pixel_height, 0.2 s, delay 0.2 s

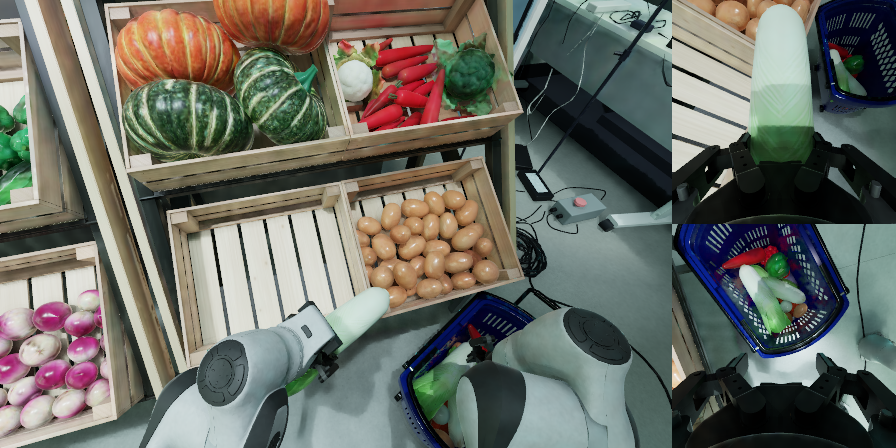R 309 677 125, 0 100 2, 11 2 -99, 85. L -7 683 208, 35 86 37, 60 10 -79, 63. Camera 1246, 3 79 61, 100 -3 0

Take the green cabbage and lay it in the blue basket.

R478392579497500500500 L342371546495524498460
